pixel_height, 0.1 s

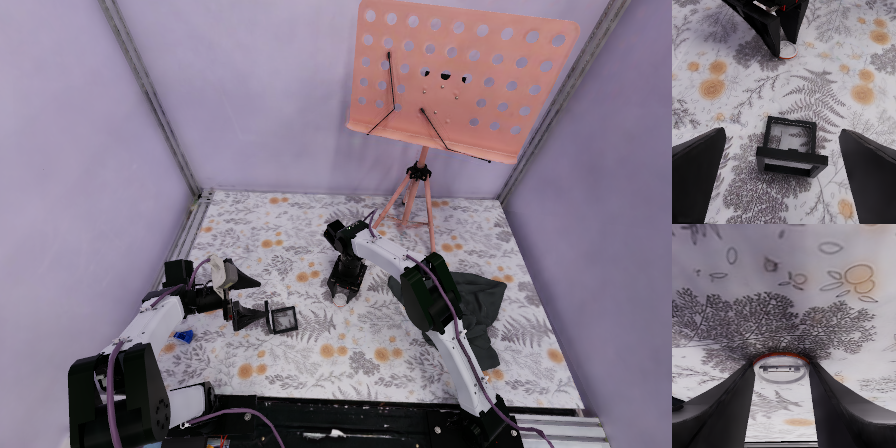R 28 862 438, -5 100 -3, 93 4 -36, 42. L -186 734 366, 92 21 33, 35 -6 -94, 84. Camera 875, 1 77 64, 100 -1 0

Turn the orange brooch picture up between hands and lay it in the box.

R337291048503497530458 L267292151499505495501
